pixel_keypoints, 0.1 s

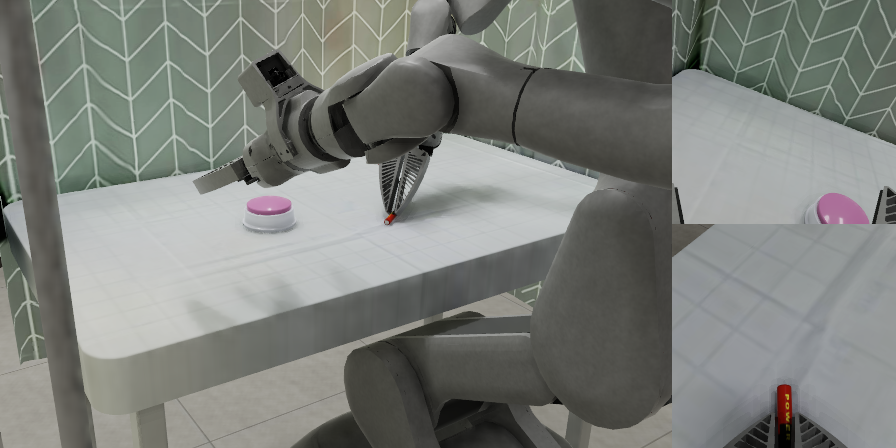R 95 -29 1191, -22 95 -20, -93 -14 35, 8. L -124 -81 945, -49 7 87, 73 -52 45, 119. Camera 427, 1 -93 -36

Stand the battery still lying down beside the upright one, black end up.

R572357495564460497552458494
